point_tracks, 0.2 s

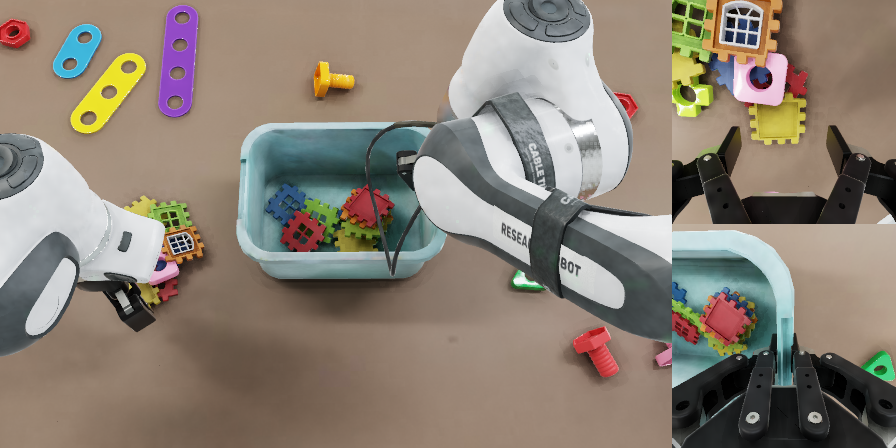R 125 -38 833, -12 38 92, 99 4 12, 14. L -263 86 844, 2 39 92, 56 76 -34, 77. Camera 856, 1 -38 -93
0: (463.2, 147.7, 0.723)
1: (421.5, 193.2, 0.831)
2: (447.7, 194.5, 0.835)
10: (97.5, 259.3, 0.733)
11: (148.3, 321.8, 0.828)
12: (113.9, 261.8, 0.860)

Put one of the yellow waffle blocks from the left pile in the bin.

0: (463.2, 147.7, 0.723)
1: (427.0, 193.5, 0.832)
2: (442.3, 194.3, 0.835)
10: (106.6, 259.2, 0.752)
11: (152.8, 319.1, 0.848)
12: (118.2, 259.7, 0.878)
